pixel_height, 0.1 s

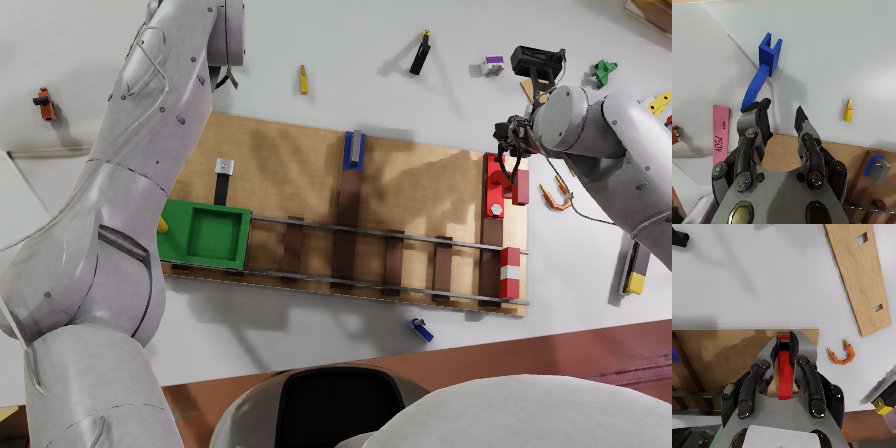R 393 796 349, 2 95 33, 100 1 -10, 13. L -85 774 468, -4 88 47, 100 0 7, 31. Camera 868, 13 96 24, 99 -14 0

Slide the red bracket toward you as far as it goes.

R508138072500500500487 L213044094500500500499
